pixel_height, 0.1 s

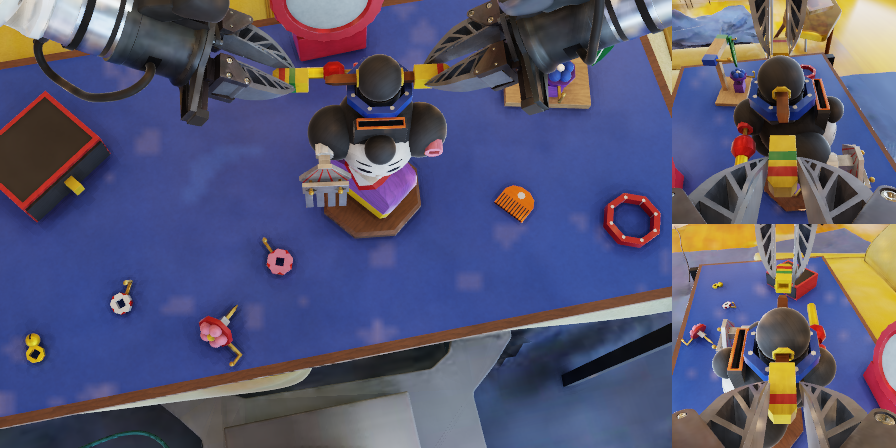R 102 596 370, -79 61 -3, -4 0 100, 17. L -52 598 366, 82 57 0, 1 -1 -100, 17. Camera 1036, 0 94 34, 100 0 0

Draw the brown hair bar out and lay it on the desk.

R442073440500500500483 L273077439500500500483
